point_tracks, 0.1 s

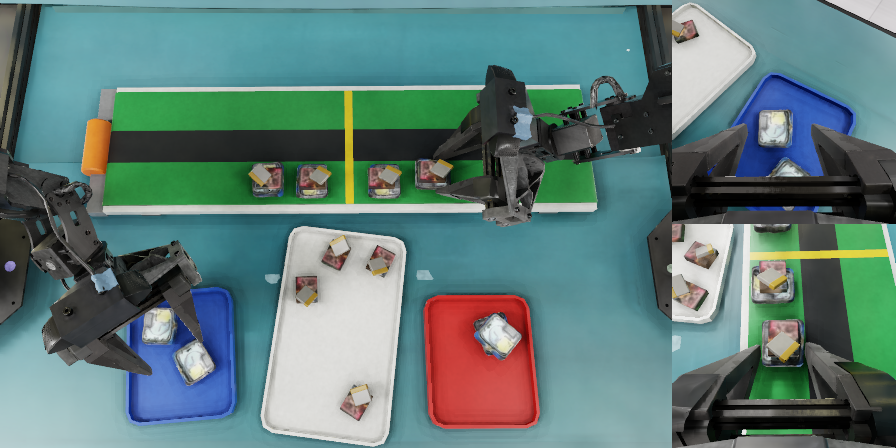R 132 -62 687, -73 17 66, 2 -96 27, 36. L -179 136 610, 42 78 47, -83 54 -16, 57. Camera 685, 0 -28 -96
0: (539.5, 147.2, 0.608)
1: (444.9, 194.8, 0.680)
2: (443.5, 151.3, 0.695)
10: (102.3, 268.2, 0.553)
11: (138.8, 371.0, 0.604)
12: (201.3, 329.8, 0.616)

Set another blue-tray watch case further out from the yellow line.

0: (539.3, 147.6, 0.608)
1: (445.3, 203.0, 0.678)
2: (443.0, 145.2, 0.698)
10: (103.1, 268.7, 0.555)
11: (139.1, 371.2, 0.606)
12: (201.9, 329.9, 0.618)
